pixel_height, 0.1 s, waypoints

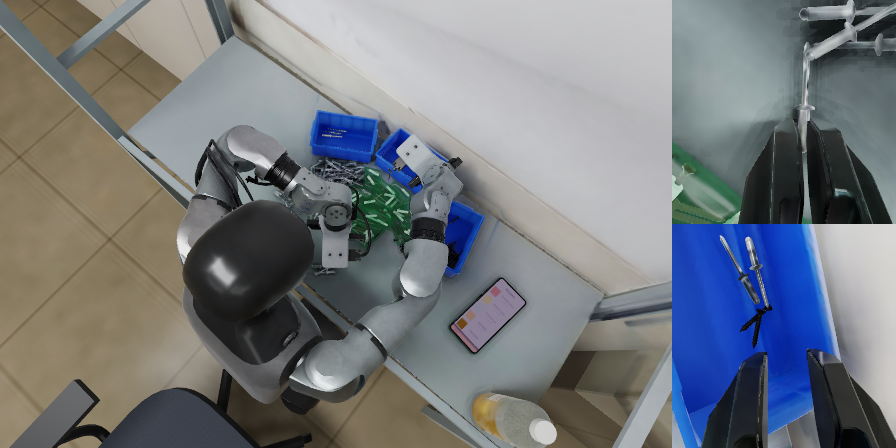R 203 809 389, 8 78 62, 72 -48 51, 16. L 1 868 221, -2 96 -27, -100 -1 2, 4. Camera 881, 0 95 30, 100 0 0

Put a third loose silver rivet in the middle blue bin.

R432169089501497504501 L336242035501502500496
